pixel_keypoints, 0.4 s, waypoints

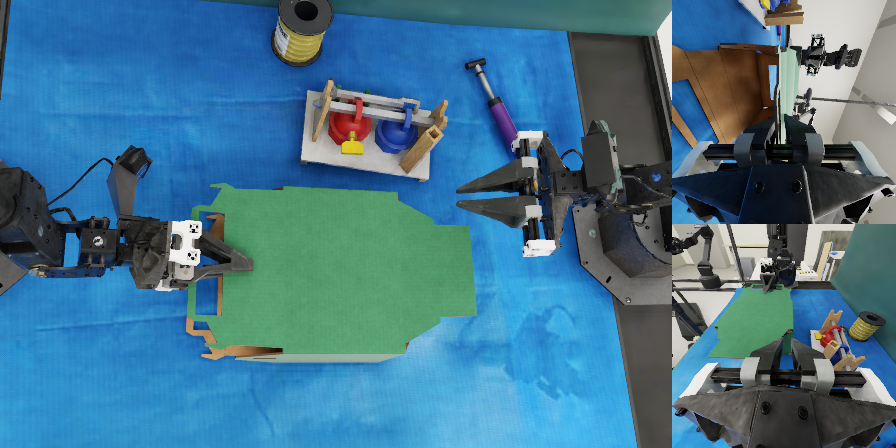R 166 -34 827, -100 4 5, -3 -96 27, 8. L -114 46 778, 91 9 40, 41 -28 -87, 2. Camera 892, 21 -29 -93

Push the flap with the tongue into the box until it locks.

R729512476631549472627492481 L297547501404556505400561500
